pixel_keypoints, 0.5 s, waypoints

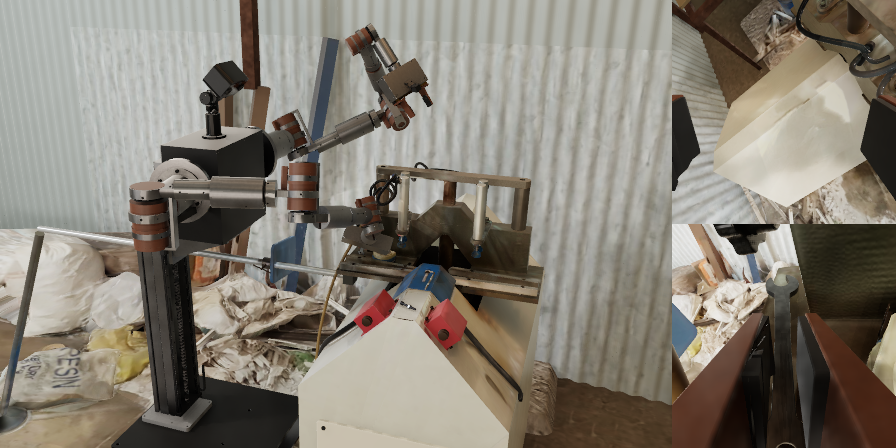R 87 65 2080, -5 18 98, 96 29 0, 10. L 269 -372 2127, 54 84 6, -75 52 -41, 72. Camera 821, 0 -94 -34

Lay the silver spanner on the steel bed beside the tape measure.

R531523504525531504531534504 L563280500573337500593318500
